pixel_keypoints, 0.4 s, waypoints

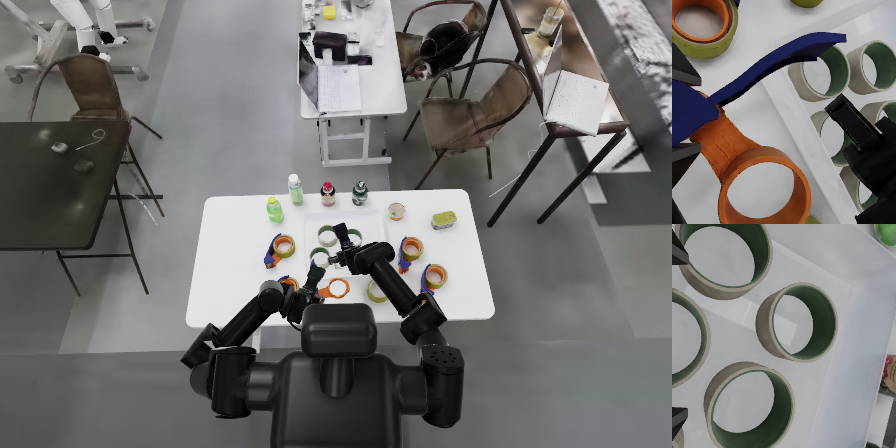R 27 121 1539, -19 1 98, 92 -35 18, 97. L -80 261 1389, 16 5 99, 91 39 -16, 44. Camera 1474, -2 -49 -87

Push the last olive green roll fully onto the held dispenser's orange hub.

R516548471493553472524534475 L470615500481609502475606497
